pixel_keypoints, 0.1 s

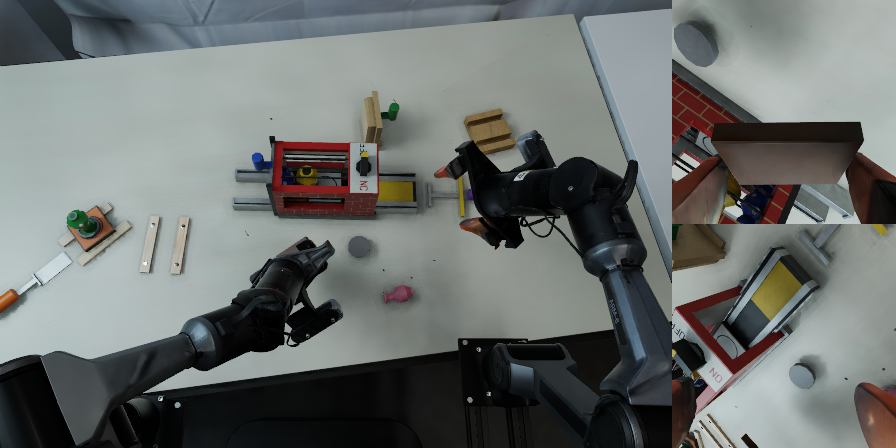R 186 -40 732, -42 -1 91, 51 83 25, 82. L -67 61 794, 10 -25 96, -82 53 22, 64. Camera 869, 2 -33 -94

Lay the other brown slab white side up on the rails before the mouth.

R674472475590430460626509482 L432597465445574471475533461
